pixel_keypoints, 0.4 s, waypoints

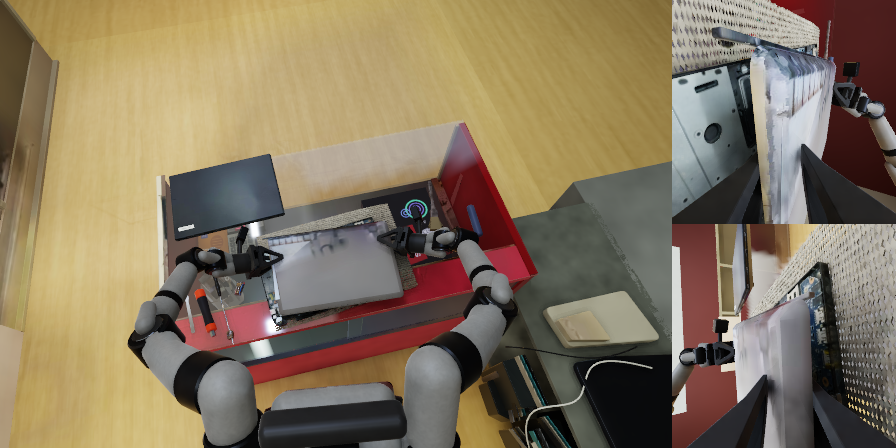R 139 48 1227, -88 -6 47, 41 36 83, 29. L -169 103 1202, 88 -7 47, 38 -50 -78, 27. Camera 1162, -2 -47 -88

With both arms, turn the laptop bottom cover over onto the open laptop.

R584530506542522509547528503 L402562508444551511441559505
